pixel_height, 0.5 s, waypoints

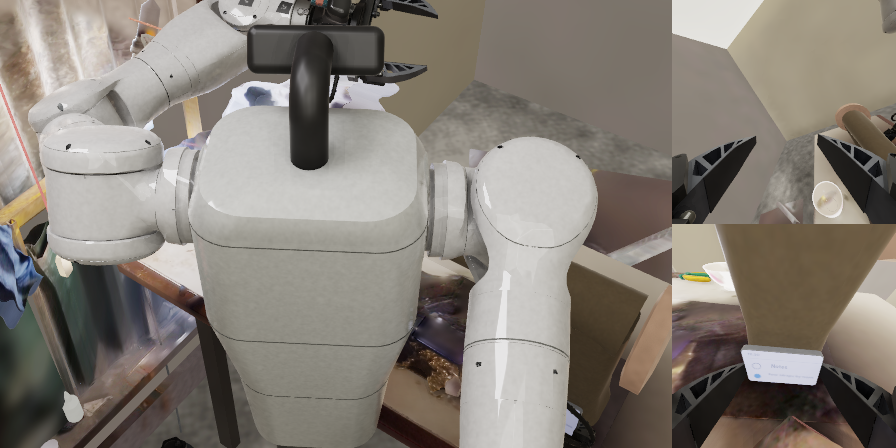R 314 1072 644, 48 54 69, 84 -8 -53, 83. L 125 663 1000, 96 -2 -26, -22 52 -83, 89. Camera 1093, 0 72 69, 100 0 0

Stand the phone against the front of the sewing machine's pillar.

R549415022500500500507 L424041431500500500501
